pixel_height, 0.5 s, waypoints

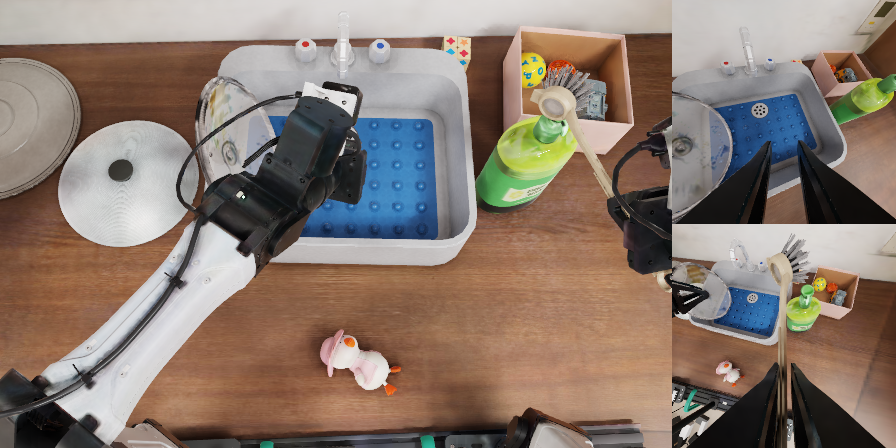R 294 519 220, -19 79 58, 97 7 22, 14. L 15 637 349, 34 65 68, 93 -16 -31, 27. Camera 894, 1 93 36, 100 -1 0

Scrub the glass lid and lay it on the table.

R572146454481572603486 L224174244482461497514
